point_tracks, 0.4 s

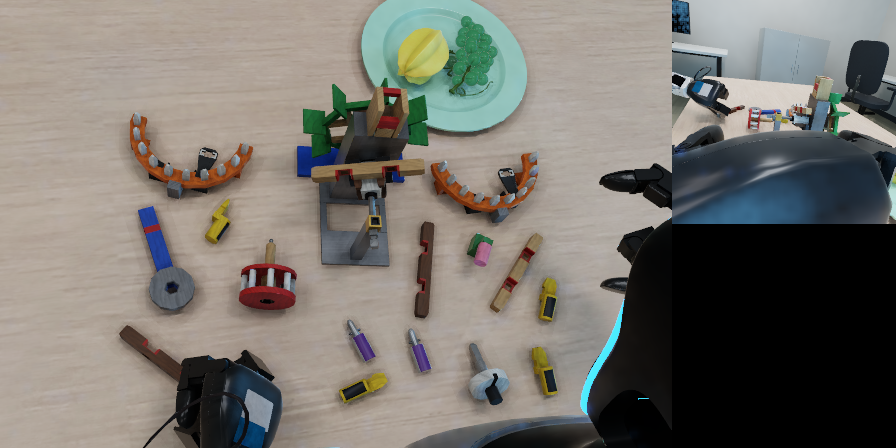R 279 2 669, -98 -17 -13, 12 -95 29, 95, tips -40 25 131, -44 135 125, -59 42 53. L -139 177 692, -57 5 82, 57 -69 44, 13, tips 23 74 117, 24 94 119, 54 44 49. Camera 728, 19 -41 -89
0: (716.1, 245.4, 0.684)
1: (609.7, 281.3, 0.652)
2: (610.2, 174.0, 0.685)
3: (-0.040, 0.025, 0.131)
4: (-0.044, 0.135, 0.125)
5: (-0.059, 0.042, 0.053)
10: (257.9, 412.7, 0.594)
11: (215.1, 379.2, 0.700)
12: (194.4, 404.3, 0.685)
13: (0.023, 0.074, 0.117)
14: (0.024, 0.094, 0.119)
15: (0.054, 0.044, 0.049)

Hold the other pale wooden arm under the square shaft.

0: (728.3, 229.7, 0.665)
1: (611.5, 256.3, 0.659)
2: (608.4, 196.0, 0.671)
3: (-0.037, 0.048, 0.134)
4: (-0.040, 0.117, 0.127)
10: (255.7, 399.6, 0.564)
11: (207.9, 373.1, 0.668)
12: (194.9, 388.9, 0.659)
14: (0.024, 0.095, 0.119)
